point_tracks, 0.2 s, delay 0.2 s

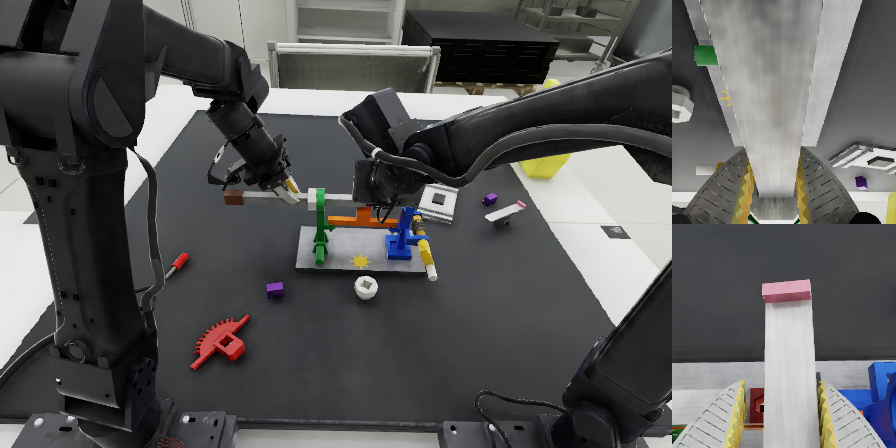R 72 -60 627, -6 4 100, 100 7 6, 28. L -77 -53 642, 50 66 57, 0 -65 76, 16. Camera 522, 4 -76 -65
0: (391.6, 179.0, 0.508)
1: (363.3, 188.9, 0.626)
2: (390.1, 191.1, 0.629)
10: (251.3, 142.6, 0.574)
11: (294.1, 189.1, 0.656)
12: (292.4, 200.9, 0.629)

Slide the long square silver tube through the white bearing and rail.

0: (395.3, 179.6, 0.515)
1: (367.5, 190.1, 0.633)
2: (393.6, 192.0, 0.636)
10: (251.4, 143.3, 0.574)
11: (294.0, 192.5, 0.649)
12: (292.9, 199.1, 0.634)
